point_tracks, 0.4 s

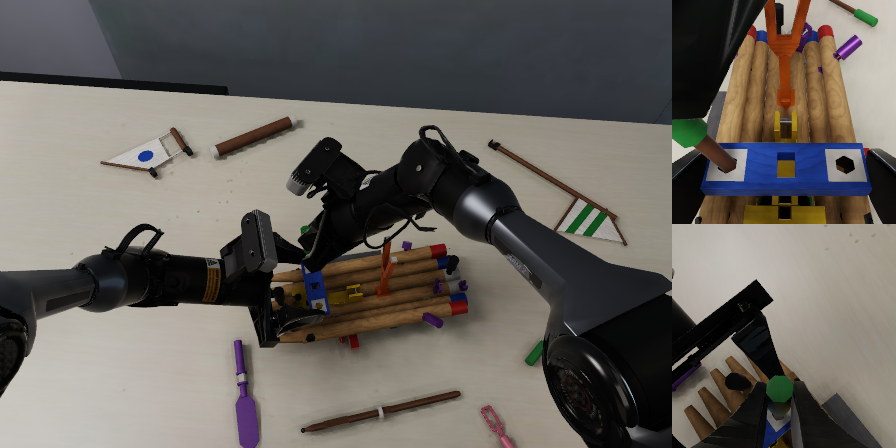R -32 15 689, -62 28 73, 49 -60 64, 12. L -39 84 712, 85 13 51, 21 81 -54, 83. Camera 734, 0 -55 -83
0: (373.2, 207.9, 0.600)
1: (305.3, 243.2, 0.678)
2: (318.0, 228.2, 0.699)
10: (221.8, 279.8, 0.650)
11: (314.0, 321.0, 0.684)
12: (300.5, 254.0, 0.740)

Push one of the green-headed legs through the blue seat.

0: (372.7, 212.4, 0.604)
1: (307.9, 244.2, 0.686)
2: (315.7, 234.9, 0.699)
10: (221.7, 279.8, 0.650)
11: (311.1, 306.9, 0.695)
12: (302.9, 266.3, 0.729)
